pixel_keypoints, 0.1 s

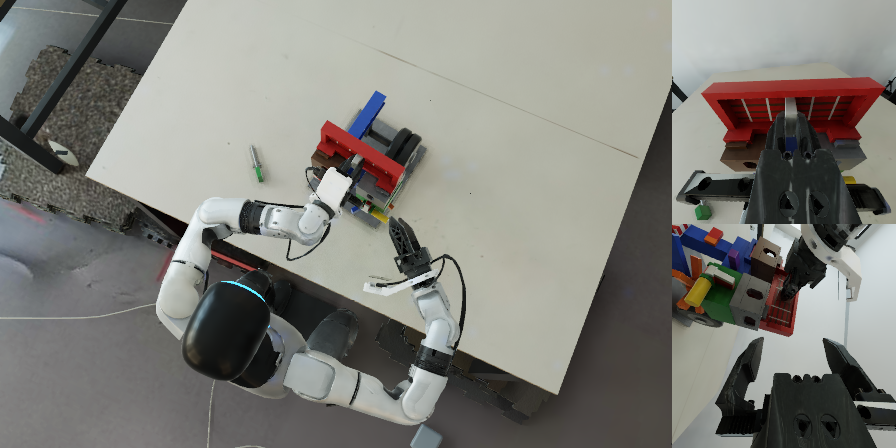R 117 -2 1164, -38 -91 15, -29 -3 -96, 79. L 43 -125 1204, 54 -78 31, 84 53 -11, 12. Camera 1398, 0 -23 -97

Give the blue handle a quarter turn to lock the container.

R586585500566499502556497498 L489476501532415500512397501
